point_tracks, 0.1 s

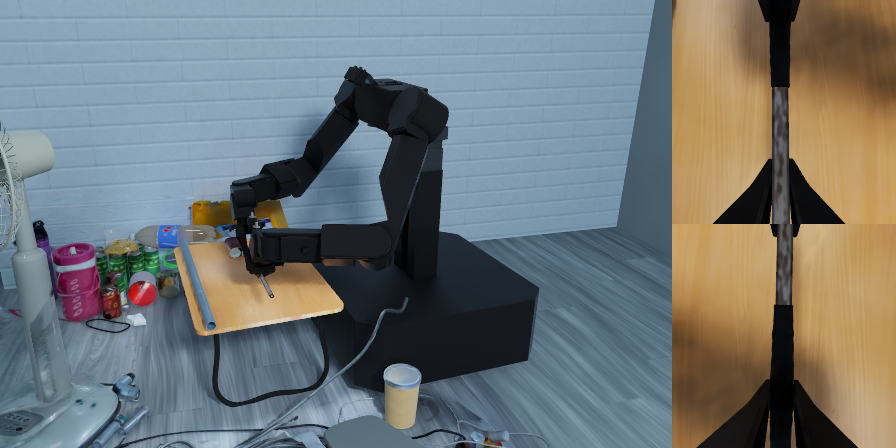R -256 91 1814, 14 99 -6, -94 11 -31, 18. L -212 140 1699, -19 59 79, 94 -11 31, 12. Base. Camera 790, 0 -94 -34
0: (245.6, 214.8, 1.822)
1: (256.9, 253.3, 1.820)
2: (244.6, 255.0, 1.809)
10: (264.9, 250.2, 1.605)
11: (266.1, 273.0, 1.704)
12: (255.1, 274.5, 1.694)
base: (0.000, 0.000, 0.000)

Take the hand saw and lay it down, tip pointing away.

0: (245.8, 215.1, 1.822)
1: (254.2, 254.0, 1.817)
2: (247.7, 254.9, 1.811)
10: (264.8, 250.3, 1.606)
11: (264.1, 273.4, 1.703)
12: (257.1, 274.4, 1.697)
